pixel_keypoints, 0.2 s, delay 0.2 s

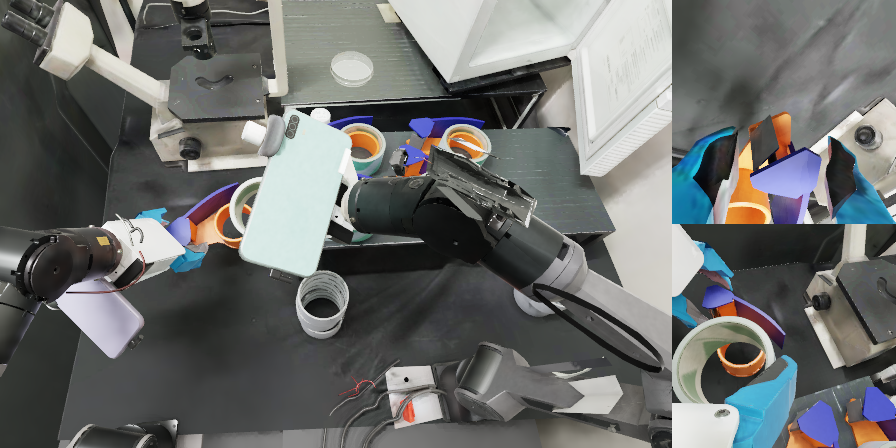R -102 -21 524, -70 -8 71, 29 -94 19, 95. L -259 23 618, -1 -4 100, -73 -68 -3, 55. Camera 714, 7 -47 -88

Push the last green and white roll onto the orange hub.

R436504566383537564387456521 L313530500339507501357533499
